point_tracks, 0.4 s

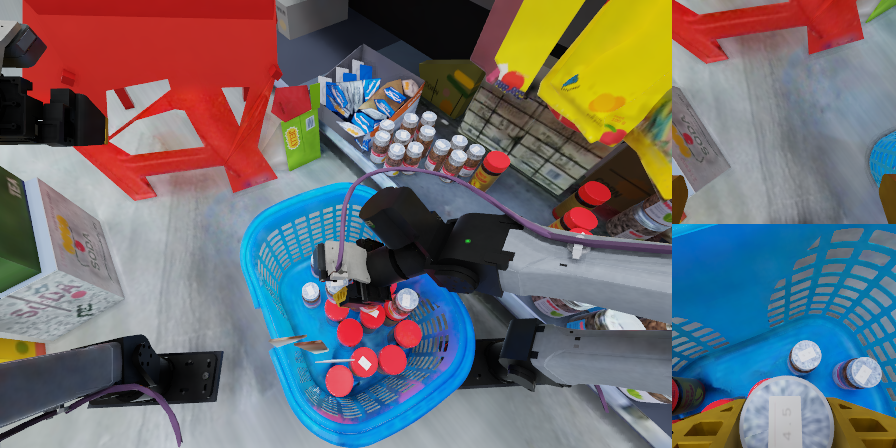R 4 103 476, -68 39 62, -8 -88 46, 34. L -361 -116 354, -4 2 100, 100 -1 4, 93. Camera 694, 2 -49 -87
0: (394.4, 262.7, 0.401)
1: (339.5, 299.2, 0.463)
2: (336.9, 268.3, 0.488)
10: (-80.1, 84.9, 0.234)
11: (102.3, 134.2, 0.356)
12: (11.5, 133.8, 0.352)

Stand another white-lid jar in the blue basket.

0: (390.4, 276.5, 0.434)
1: (337.6, 303.8, 0.496)
2: (335.9, 293.0, 0.506)
10: (-80.5, 84.9, 0.234)
11: (102.1, 134.2, 0.356)
12: (11.3, 133.8, 0.352)
